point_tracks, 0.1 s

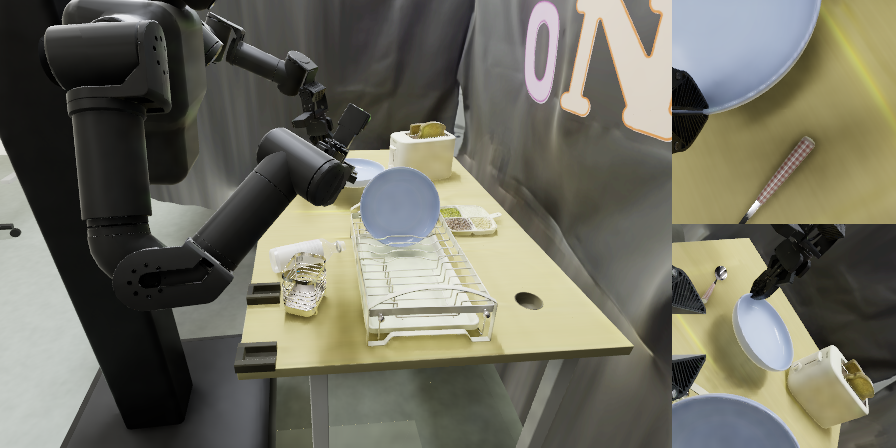R 19 -128 934, 15 -14 98, 85 52 -6, 32. L -33 -210 1392, 17 89 42, -89 -4 46, 3. Camera 614, 0 -87 -50
0: (336.3, 169.9, 0.816)
1: (334.6, 164.0, 0.935)
2: (353.5, 175.3, 0.932)
10: (320.2, 130.2, 1.342)
11: (323.8, 164.2, 1.397)
12: (329.6, 164.0, 1.387)

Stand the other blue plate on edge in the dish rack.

0: (336.3, 170.0, 0.816)
1: (334.6, 164.0, 0.935)
2: (353.5, 175.3, 0.932)
10: (323.2, 127.2, 1.317)
11: (325.0, 161.3, 1.379)
12: (329.8, 161.8, 1.369)
